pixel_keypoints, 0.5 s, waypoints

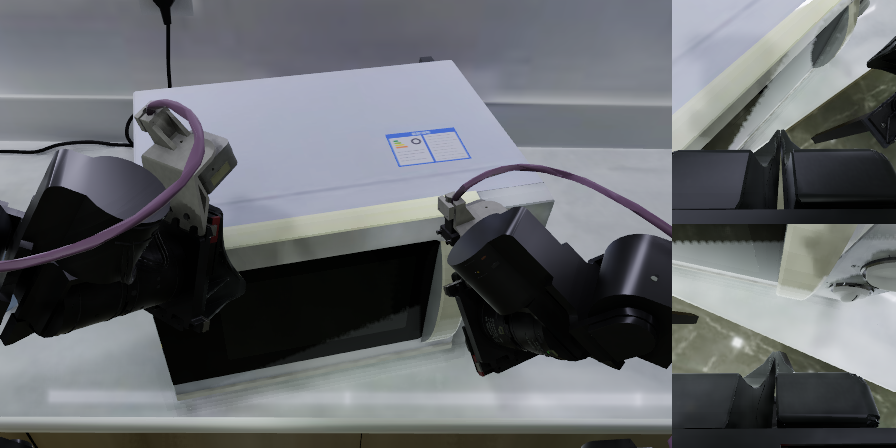R 146 125 667, -26 7 96, 91 -32 27, 0. L -94 54 575, 56 -14 82, 81 31 -50, 0. Camera 714, 2 -73 -68

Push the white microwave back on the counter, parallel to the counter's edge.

R598828651556733621571726616 L379806688450700662434689654
